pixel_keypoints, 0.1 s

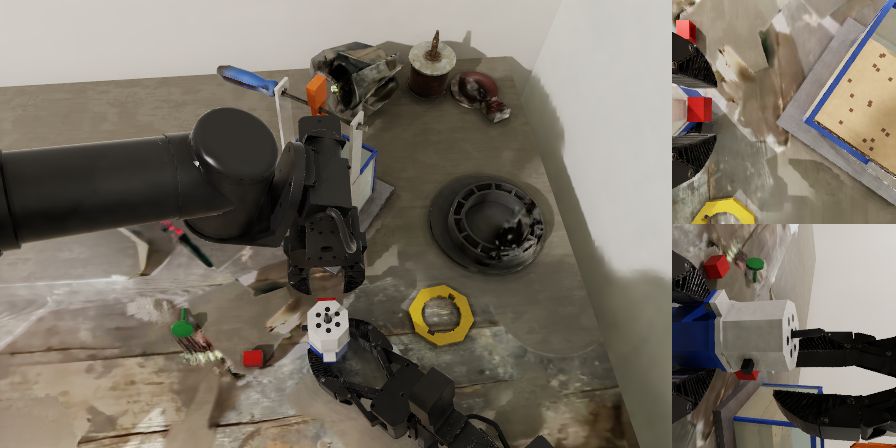R -10 166 763, -73 -48 49, 67 -64 37, 53. L -12 78 727, 0 49 87, 100 -5 2, 41. Camera 777, 0 -50 -86

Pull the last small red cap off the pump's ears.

R559755500485687510501662490 L490551527516607522467610522
